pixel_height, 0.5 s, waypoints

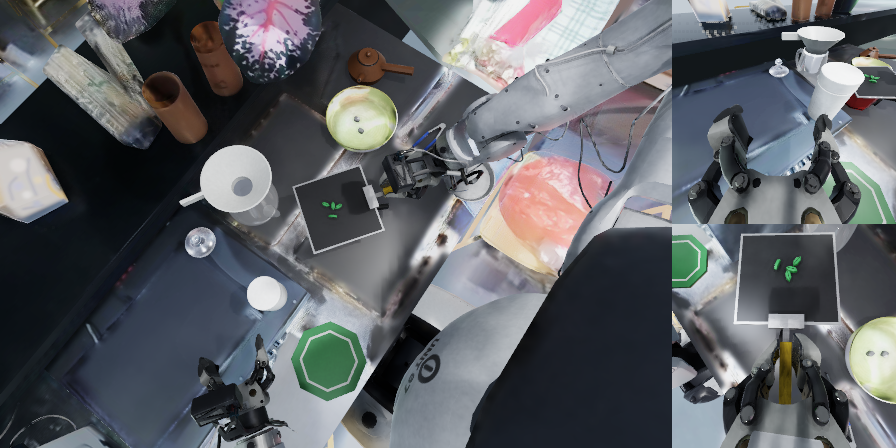R 111 765 265, -69 69 -23, -32 0 95, 17. L -189 716 -55, -37 19 91, 93 0 38, 90. Camera 885, 0 97 24, 100 0 0

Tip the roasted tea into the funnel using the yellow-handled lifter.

R390186145498500507483 L232348169500500500501
